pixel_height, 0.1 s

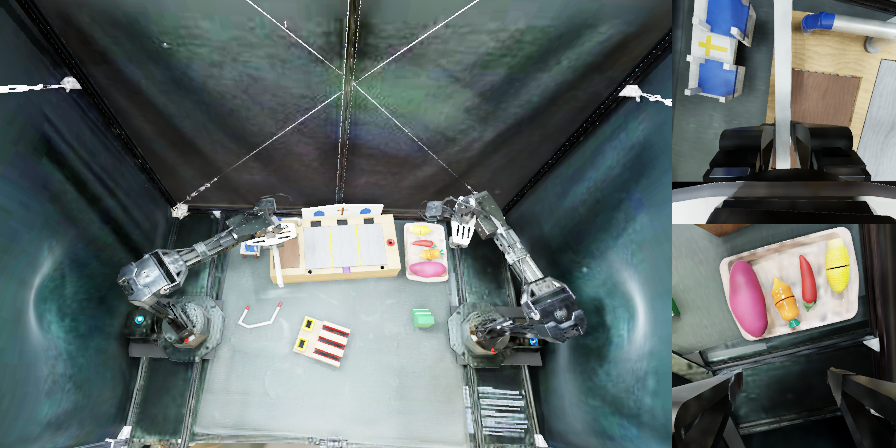R 398 1039 456, 1 100 0, 27 0 96, 65. L -169 1122 448, -2 99 12, 98 -1 20, 9. Camera 1249, 2 90 43, 100 -3 0

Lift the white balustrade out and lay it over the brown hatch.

R455236210500500500501 L274247115499498502491
